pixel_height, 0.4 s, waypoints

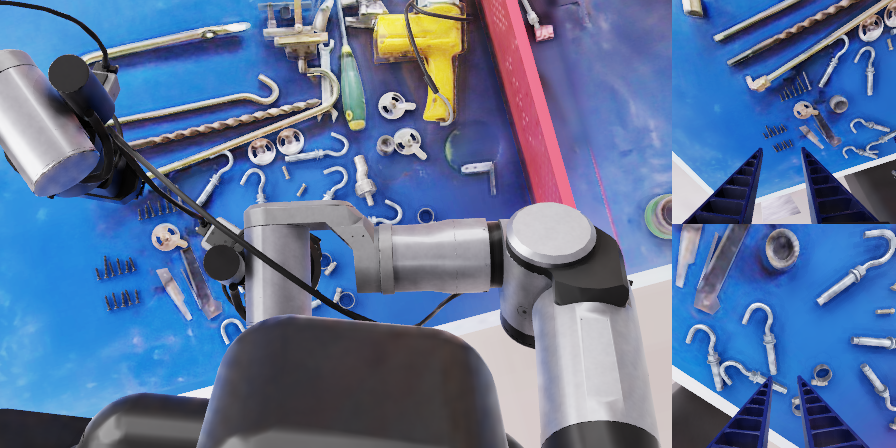R -63 1106 94, -8 100 5, 53 0 85, 27. L -273 992 190, 0 100 0, 99 0 -17, 40. Camera 1162, 0 99 15, 100 0 0

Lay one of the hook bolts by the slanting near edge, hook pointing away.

R282288055500494501501 L110193170500500500499
